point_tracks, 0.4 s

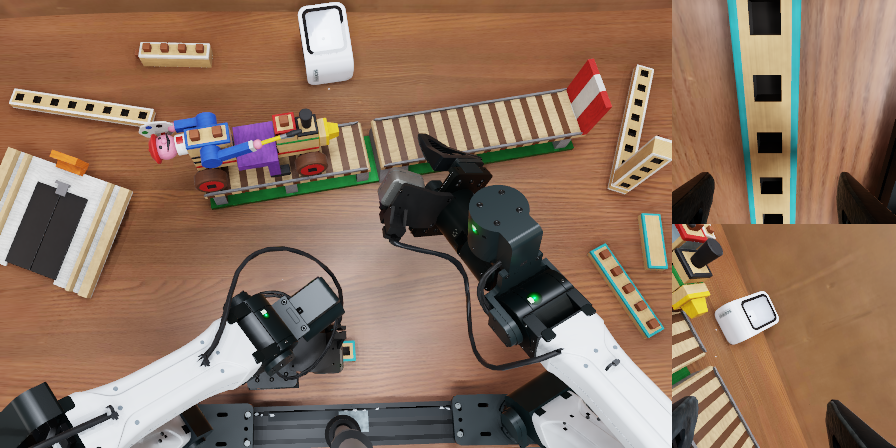R 100 -83 714, -44 -72 54, 40 -69 -60, 57. L -87 194 836, -1 31 95, 5 95 -31, 57. Camera 910, 1 -31 -95
0: (468.1, 226.4, 0.649)
1: (400.5, 180.9, 0.737)
2: (429.8, 134.3, 0.691)
10: (268.9, 345.6, 0.722)
11: (277.6, 380.9, 0.824)
12: (276.8, 328.3, 0.848)

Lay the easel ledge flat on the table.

0: (468.1, 226.4, 0.649)
1: (400.4, 181.0, 0.737)
2: (429.9, 134.1, 0.691)
10: (269.0, 344.1, 0.724)
11: (277.9, 379.8, 0.826)
12: (277.0, 326.6, 0.850)
